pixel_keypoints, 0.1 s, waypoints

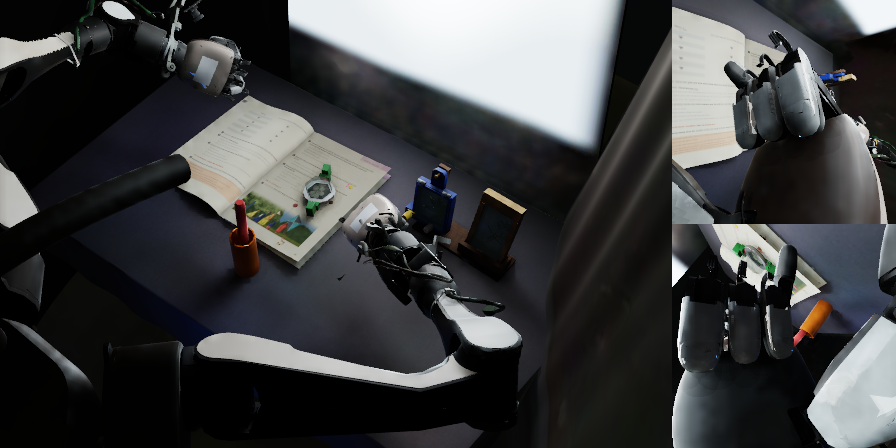R 87 62 1252, -5 60 80, 42 74 -53, 66, tips 19 115 76, 22 25 84, 9 71 10, 26 66 -2, 39 65 -17. L -224 -297 1426, -1 25 97, 94 34 -8, 53, tips 36 -104 79, 34 -22 83, 25 -66 19, 40 -65 2, 52 -63 -12. Camera 1119, 0 -62 -79

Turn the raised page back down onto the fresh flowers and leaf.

R566506488544536491568602488i500501500l500500500 L375226500404281500367262500t500501500i500499500
